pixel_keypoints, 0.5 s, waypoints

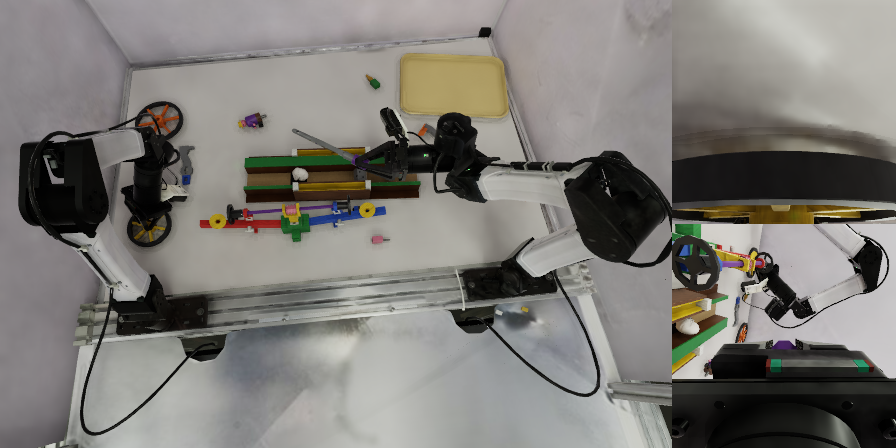R 53 -125 766, -99 4 12, -13 -11 -99, 21. L -470 0 923, -36 69 63, 75 61 -25, 26. Camera 885, -2 -36 -93

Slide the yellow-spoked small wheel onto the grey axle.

R585405500526413486526409513 L314444500314502504309494497
